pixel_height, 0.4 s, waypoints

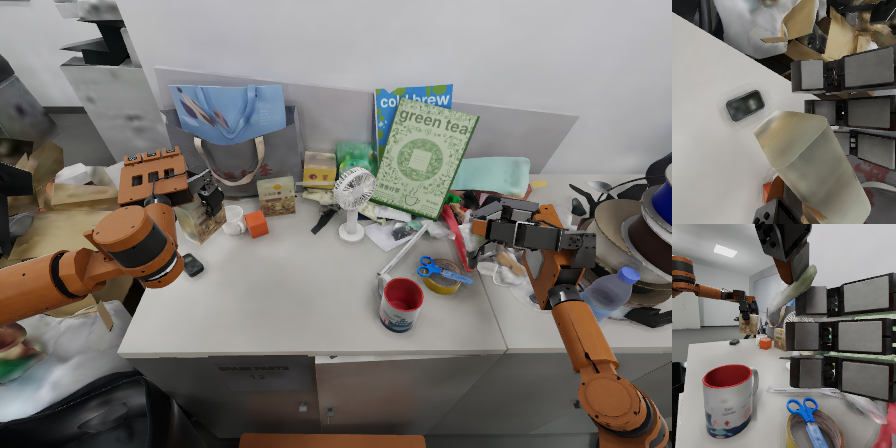R 251 422 403, -100 3 5, -5 -81 -59, 11, tips -134 -61 123, -116 -78 115, -87 -99 113, -67 -125 102. L -312 523 538, 19 98 -8, -92 20 34, 21, tips -136 58 129, -147 117 117, -102 123 113, -63 131 104. Base. Head 0 46. Camera 656, 1 72 69, 100 -1 0

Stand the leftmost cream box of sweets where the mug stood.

R471227234500500500498t500500500i500500500m499500500r500500500 L256216137503535497497t500500500i500500500m500500500r500500500 B500500501 E500499
